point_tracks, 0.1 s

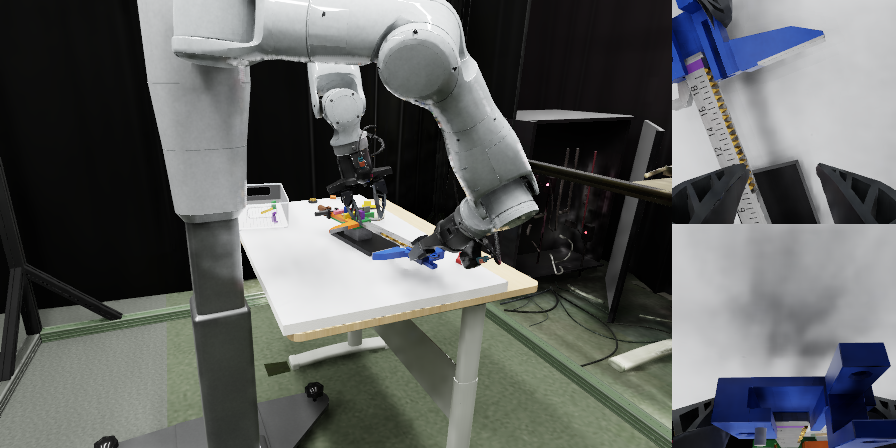R 196 61 956, -38 45 81, -86 16 -49, 67. L 77 -17 997, 26 90 35, -95 31 -8, 40. Camera 422, 0 -95 -32
0: (457.7, 227.7, 0.859)
1: (439.5, 248.0, 0.977)
2: (409.7, 255.8, 0.934)
10: (356.5, 167.5, 0.956)
11: (357.2, 220.8, 0.994)
12: (381.6, 212.7, 0.999)

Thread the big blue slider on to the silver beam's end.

0: (456.8, 227.5, 0.860)
1: (431.7, 249.9, 0.968)
2: (416.3, 253.9, 0.946)
10: (356.5, 167.5, 0.955)
11: (357.1, 220.8, 0.994)
12: (381.7, 212.7, 0.999)
